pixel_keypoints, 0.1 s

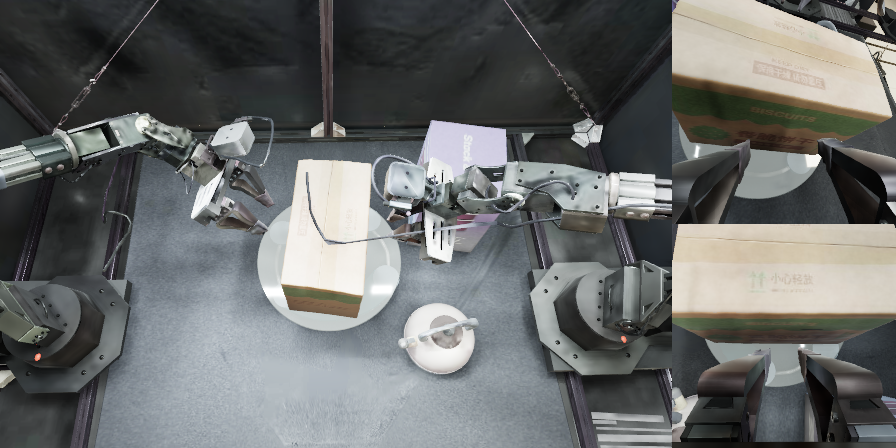R 90 5 716, -60 22 77, 10 -93 34, 21. L -118 -16 737, 70 53 48, -8 73 -68, 53. Camera 851, 1 -41 -91

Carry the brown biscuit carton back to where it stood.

R610481513550527511552488513 L375427508430514508439467507
